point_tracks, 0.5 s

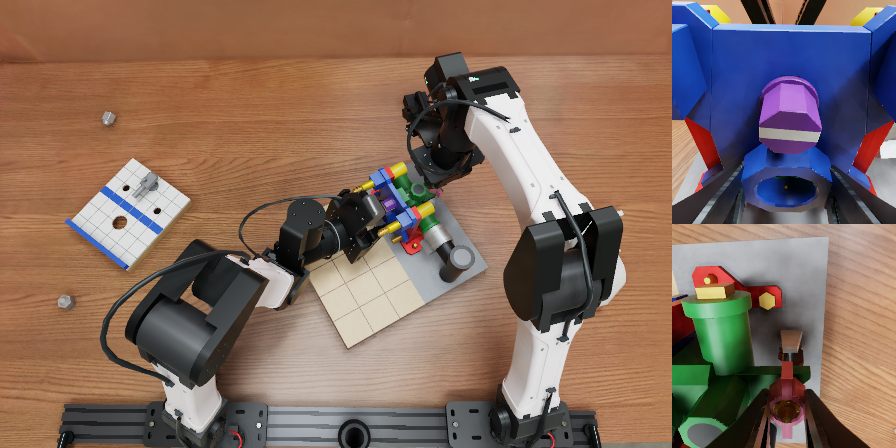R 173 -76 841, -5 38 92, 89 -40 21, 22. L 83 -15 850, 84 -34 42, 48 82 -31, 44. Camera 888, 0 -36 -93
0: (453.9, 144.3, 0.730)
1: (424.7, 185.3, 0.836)
2: (444.8, 176.1, 0.845)
10: (325.3, 239.4, 0.800)
11: (392.6, 230.5, 0.840)
12: (374.1, 201.1, 0.860)

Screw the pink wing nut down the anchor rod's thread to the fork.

0: (452.8, 144.1, 0.730)
1: (420.0, 187.2, 0.835)
2: (447.3, 174.9, 0.847)
10: (325.0, 240.2, 0.802)
11: (385.8, 221.0, 0.849)
12: (380.0, 211.8, 0.855)
